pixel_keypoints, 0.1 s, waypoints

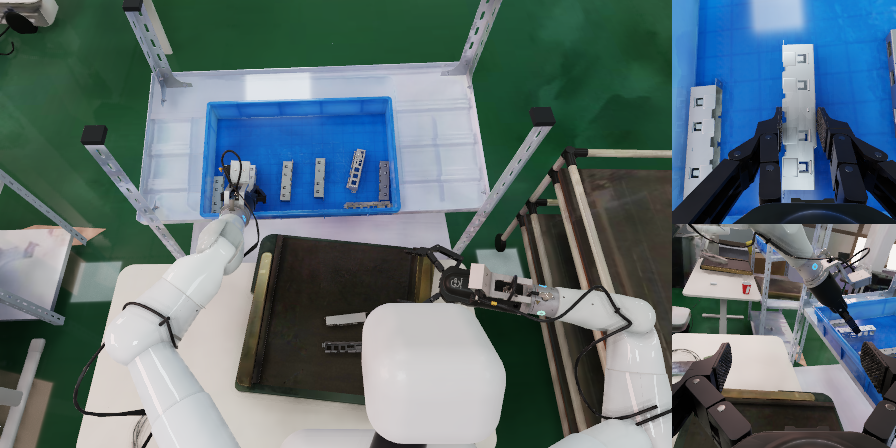R 130 106 881, -97 -15 20, 21 -93 30, 99. L -247 -105 1210, -5 -37 93, 100 5 8, 29. Camera 1363, -1 -48 -88

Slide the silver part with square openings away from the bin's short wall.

L410466510421445508414445510
